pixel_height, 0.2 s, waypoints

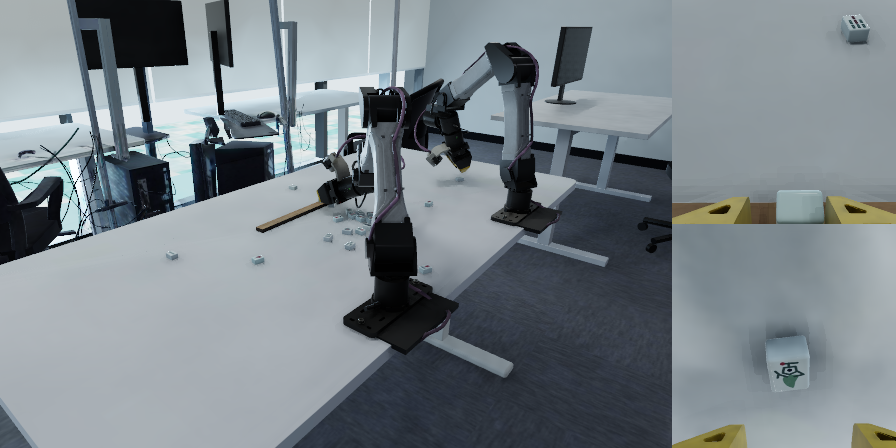R 413 427 1497, 33 93 16, -18 -11 98, 37. L -32 435 1248, -72 38 59, 63 -1 78, 26. Camera 476, 0 39 92, 100 0 0

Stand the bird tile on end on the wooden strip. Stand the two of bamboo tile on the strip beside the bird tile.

R460167048500500500501 L326183077496505500499
